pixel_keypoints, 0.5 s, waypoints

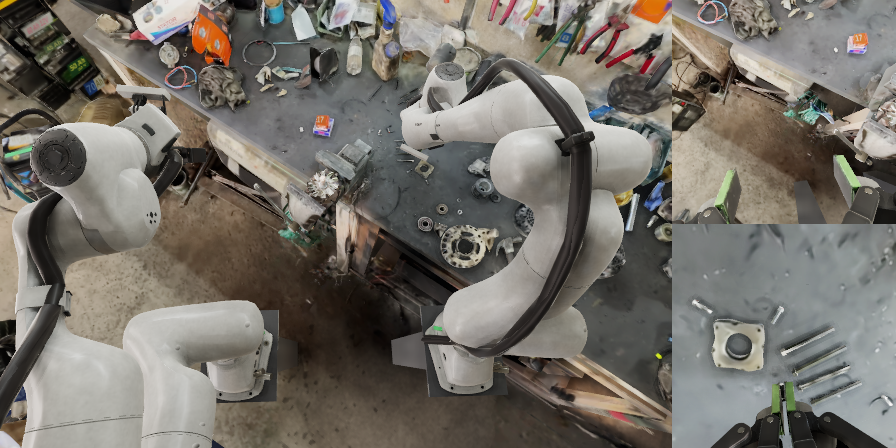R 266 -241 1193, 1 34 94, -91 -38 14, 6. L -329 -142 779, 0 -18 98, 100 -1 0, 87. Camera 1088, -1 -33 -94

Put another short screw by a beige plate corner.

R594361513588394513583391511 L315399500370398500317399500
